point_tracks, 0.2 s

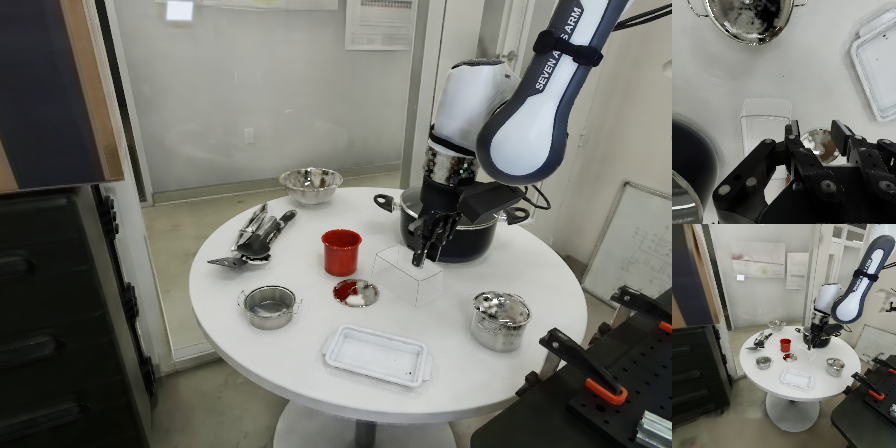R 164 64 735, -10 86 51, -77 25 -59, 40. Camera 519, 2 -89 -45
0: (440.5, 200.9, 0.674)
1: (435.4, 253.7, 0.752)
2: (414.6, 263.7, 0.717)

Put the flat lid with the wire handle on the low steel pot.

0: (401.8, 208.4, 0.721)
1: (393.1, 255.4, 0.804)
2: (382.0, 269.4, 0.756)
